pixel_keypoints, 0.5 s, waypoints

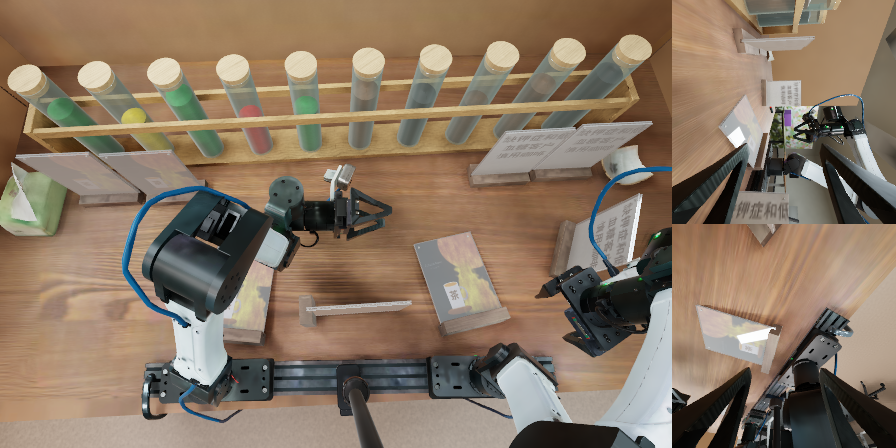R 360 148 604, -12 35 93, 46 85 -26, 71. L 84 -15 695, 100 0 4, 4 -27 -96, 72. Camera 786, 0 -31 -95

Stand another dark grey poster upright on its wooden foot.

R742596607676590584700669562 L480482501548470494540494501
